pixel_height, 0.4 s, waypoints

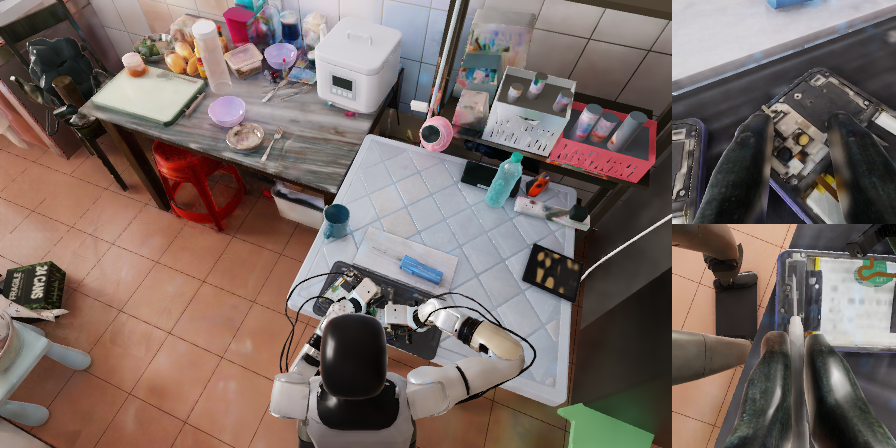R 138 1081 372, -52 85 6, 4 -5 100, 7. L 101 1122 499, 70 46 55, 62 0 -78, 27. Camera 1158, -2 83 55, 100 2 0

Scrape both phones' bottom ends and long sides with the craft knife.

R390331070498500500493 L377294029497499502499
